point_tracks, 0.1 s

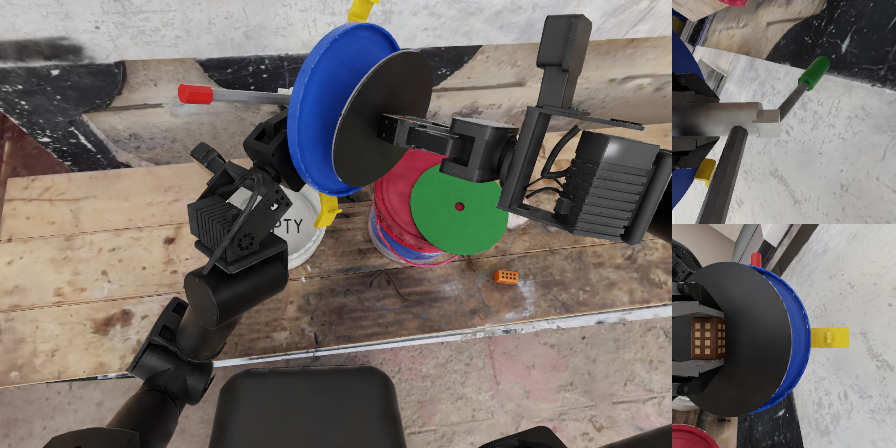R 75 -111 484, -73 -35 59, 66 -16 73, 42. L -15 -160 560, 58 -77 26, -35 -53 -77, 30. Camera 865, 5 -33 -94
0: (500.5, 154.4, 0.413)
1: (385.6, 128.3, 0.461)
2: (415.0, 128.8, 0.506)
10: (269.2, 170.5, 0.529)
11: (318.0, 90.3, 0.540)
12: (331.9, 118.2, 0.579)

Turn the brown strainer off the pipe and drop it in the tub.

0: (504.1, 154.5, 0.415)
1: (392.0, 128.6, 0.466)
2: (415.4, 128.8, 0.503)
10: (269.1, 170.5, 0.529)
11: (322.1, 99.0, 0.552)
12: (327.6, 110.2, 0.568)
